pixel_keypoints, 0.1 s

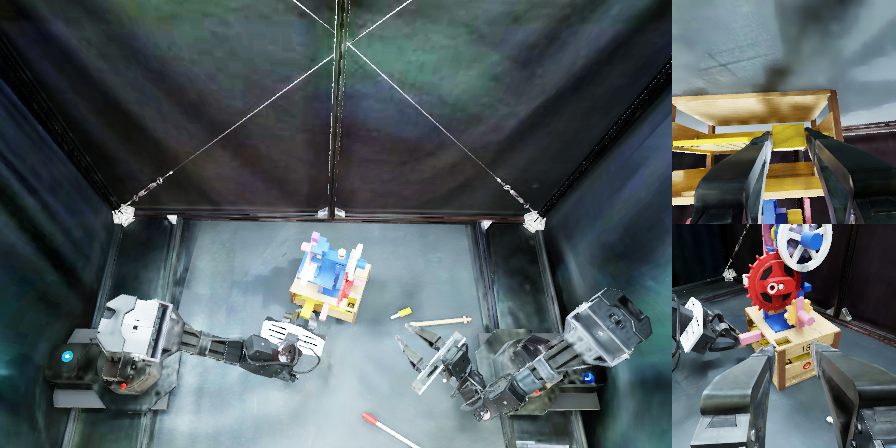R 151 240 1045, -72 -61 33, 69 -65 33, 27. L -77 229 1201, 19 -27 94, -95 -28 11, 24. Camera 1231, 3 -45 -89

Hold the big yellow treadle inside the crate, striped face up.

R611720500560675499576649501 L456671498464633497476639498
